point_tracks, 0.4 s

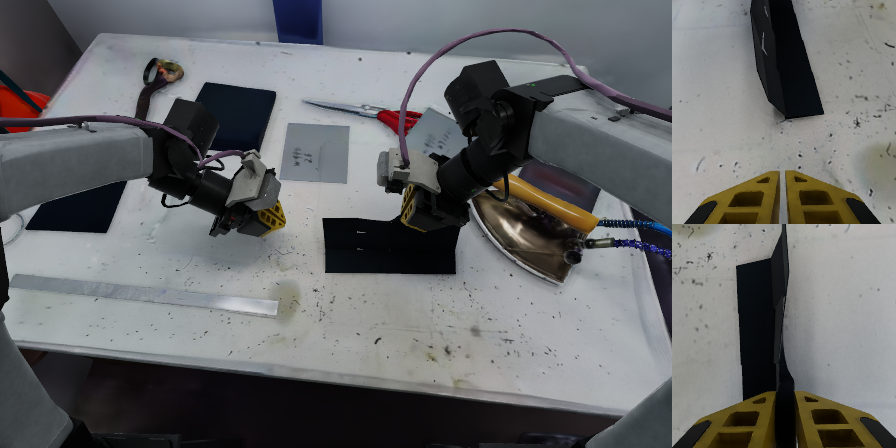R 109 -14 566, -50 43 75, 6 -85 53, 9. L -93 -2 597, 80 40 44, -16 86 -49, 3. Camera 600, 0 -48 -88
0: (470.4, 172.2, 0.476)
1: (409.2, 223.0, 0.558)
2: (408.5, 207.1, 0.573)
10: (205.0, 189.3, 0.544)
11: (275.9, 228.7, 0.592)
12: (279.2, 216.3, 0.603)

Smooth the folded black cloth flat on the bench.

0: (475.7, 159.4, 0.457)
1: (406.4, 206.8, 0.541)
2: (405.8, 195.2, 0.550)
10: (205.0, 189.1, 0.544)
11: (275.9, 228.7, 0.592)
12: (279.2, 216.3, 0.603)
